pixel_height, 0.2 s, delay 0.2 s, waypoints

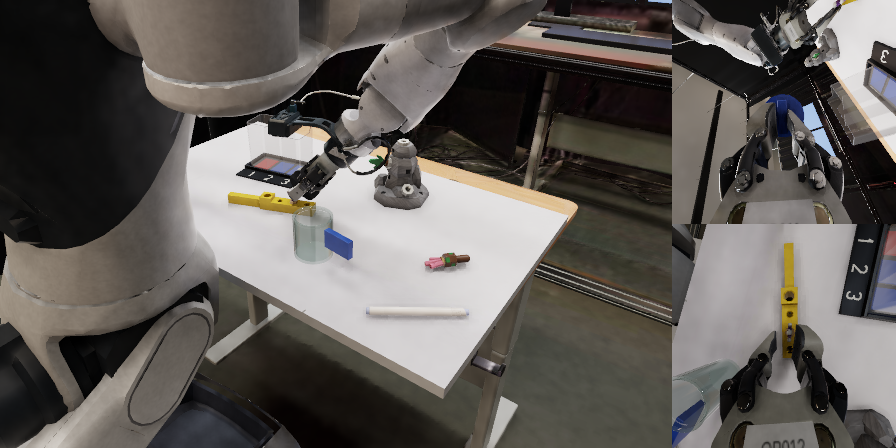R -72 449 832, -65 74 15, 30 7 95, 21. L -209 309 933, 96 3 -29, 11 88 47, 12. Camera 490, 0 53 85, 100 0 0

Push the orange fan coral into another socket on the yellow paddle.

R308176086492513505501 L223101182500500500488
